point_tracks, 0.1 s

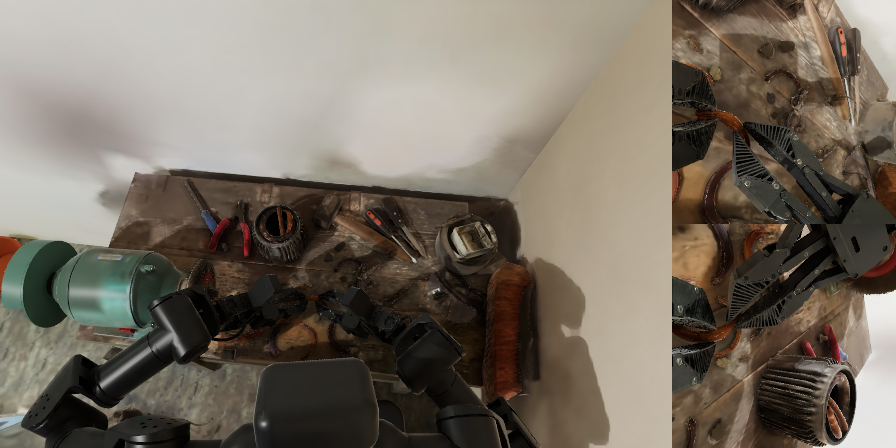R -38 195 1099, -69 -14 71, 53 -77 35, 12. L -84 195 1104, 64 0 77, 44 81 -38, 8. Camera 1154, 0 -42 -91
0: (355.0, 315.0, 1.014)
1: (317.5, 306.4, 1.094)
2: (324.3, 295.8, 1.105)
10: (266.9, 307.3, 1.012)
11: (305.2, 305.5, 1.099)
12: (300.6, 295.7, 1.110)

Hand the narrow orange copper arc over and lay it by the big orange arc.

0: (355.0, 315.1, 1.014)
1: (316.2, 308.4, 1.092)
2: (325.5, 293.9, 1.107)
10: (266.9, 307.2, 1.012)
11: (304.6, 304.0, 1.101)
12: (301.3, 297.1, 1.108)
